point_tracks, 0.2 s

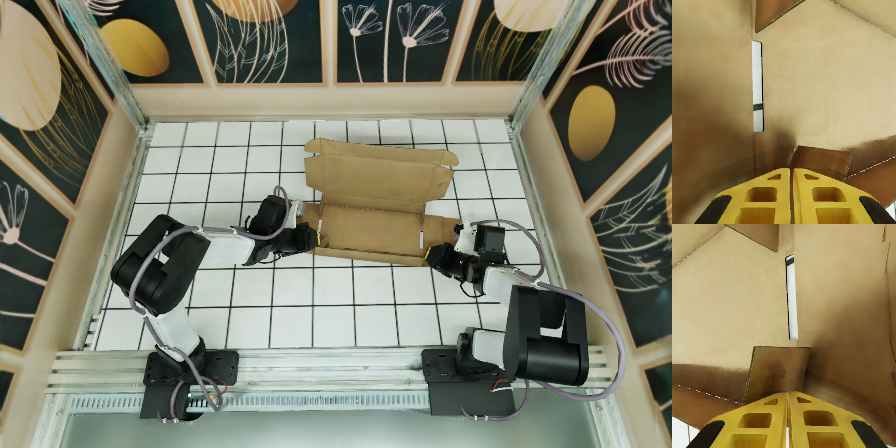R 236 81 1021, -49 -12 86, 76 42 49, 0. L -54 41 1040, 63 4 78, 76 -21 -61, 0. Camera 963, 0 -49 -87
0: (467.0, 266.8, 0.917)
1: (427.7, 255.0, 1.016)
2: (432.9, 258.0, 1.026)
10: (280.0, 239.8, 0.947)
11: (317.6, 239.4, 1.034)
12: (311.8, 240.9, 1.046)

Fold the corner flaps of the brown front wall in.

0: (470.7, 265.9, 0.911)
1: (430.6, 253.9, 1.010)
2: (435.8, 257.0, 1.020)
10: (276.3, 238.0, 0.941)
11: (314.5, 238.0, 1.028)
12: (308.8, 239.5, 1.040)
